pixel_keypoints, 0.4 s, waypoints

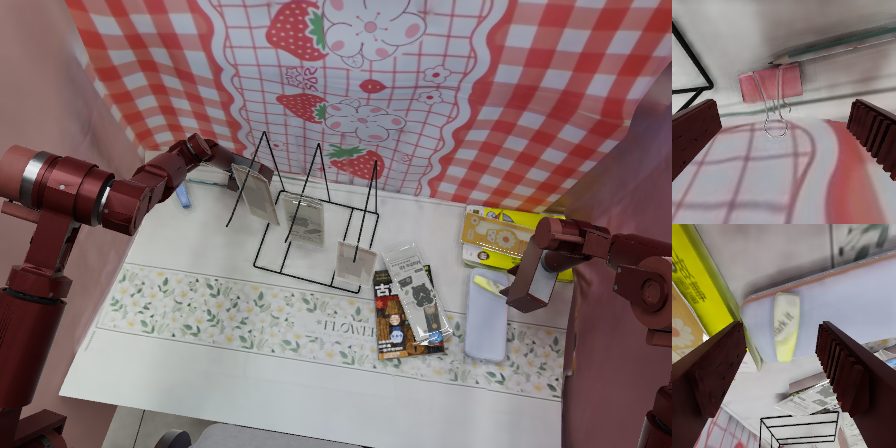R 376 126 1105, -15 33 93, -45 81 -37, 45. L -209 -123 1257, 16 8 98, -92 -35 18, 88. Camera 1146, 0 -41 -91

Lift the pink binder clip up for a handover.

R702566500678566501667608499 L401421527398423525438446524
